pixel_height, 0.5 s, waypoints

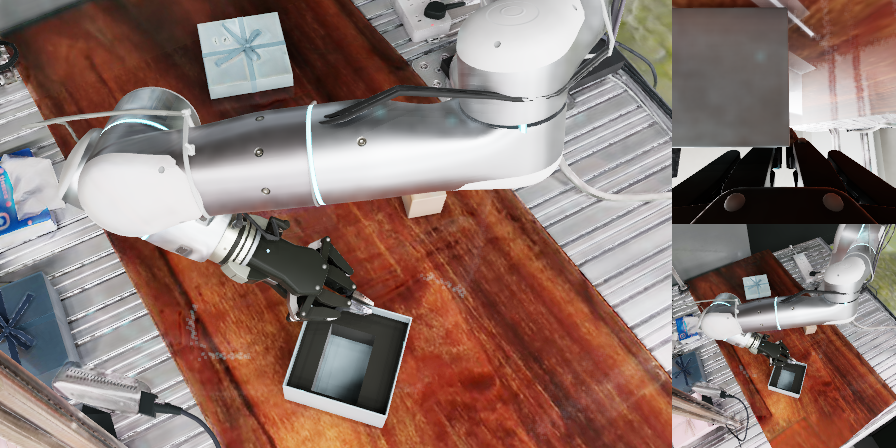R 58 926 337, 83 49 -24, 28 0 96, 3. Camera 998, 2 89 45, 100 -2 0

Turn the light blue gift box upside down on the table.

R349236200517500558497
